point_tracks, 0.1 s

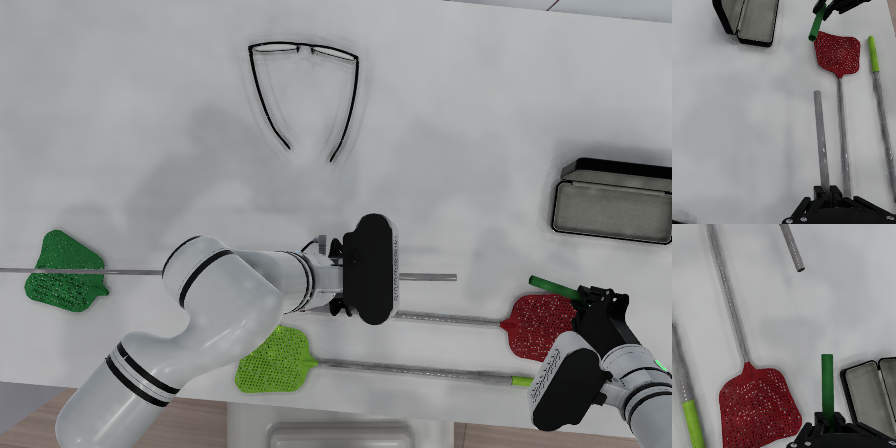R 311 95 780, 3 -39 92, 34 -86 -38, 11. L 29 65 776, 37 6 93, -1 100 -6, 9. Camera 860, -2 5 -100
0: (621.1, 355.5, 0.669)
1: (577.9, 309.7, 0.786)
2: (590.1, 289.3, 0.774)
10: (321.1, 278.2, 0.665)
11: (358.7, 287.7, 0.776)
12: (359.0, 264.6, 0.777)

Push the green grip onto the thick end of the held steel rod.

0: (592.2, 350.0, 0.663)
1: (557.5, 295.0, 0.775)
2: (561.9, 281.5, 0.766)
10: (321.2, 278.8, 0.666)
11: (358.7, 284.9, 0.776)
12: (358.9, 268.8, 0.777)
